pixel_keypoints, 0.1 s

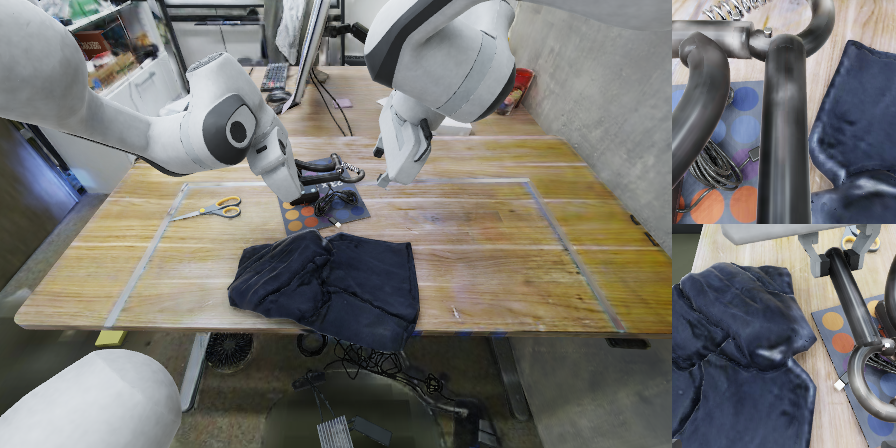R 85 -111 592, -41 63 66, 0 -73 69, 77. L -84 -93 688, 41 56 72, 22 71 -67, 21. Camera 616, -2 -69 -73

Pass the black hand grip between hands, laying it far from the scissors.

R581330500547437496542389503 L453399448482469457482459439
